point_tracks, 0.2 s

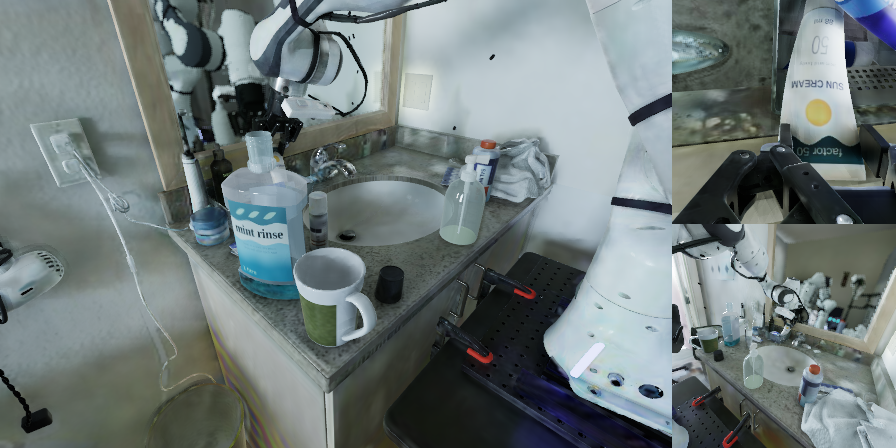R -171 -189 867, -33 75 57, -70 21 -68, 53. Camera 379, -1 -87 -50
0: (282.1, 109.5, 0.799)
1: (282.7, 151.9, 0.892)
2: (259.7, 153.5, 0.842)

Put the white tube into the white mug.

0: (285.8, 102.8, 0.778)
1: (277.0, 144.4, 0.863)
2: (266.6, 145.0, 0.841)
